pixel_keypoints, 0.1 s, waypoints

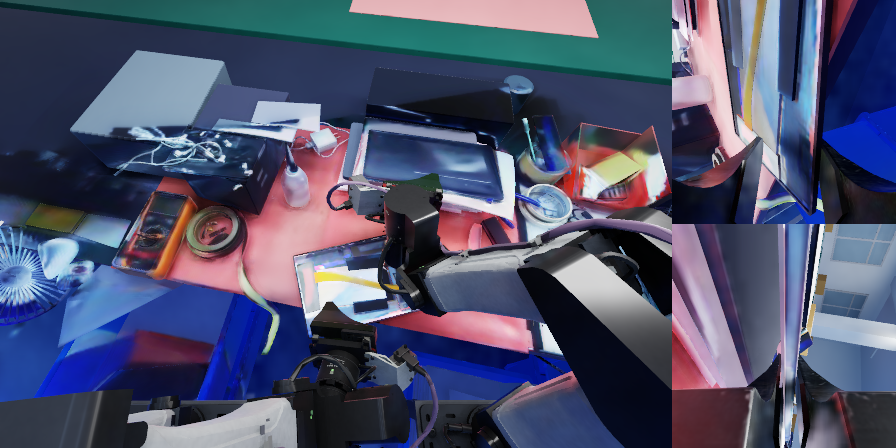R 175 -81 560, 22 -72 65, 4 -66 -75, 8. L -4 167 533, 24 -46 86, 13 89 44, 44. Camera 558, 0 -47 -88

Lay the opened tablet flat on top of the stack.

R596492445592429451595414461 L477729499500657498496621502
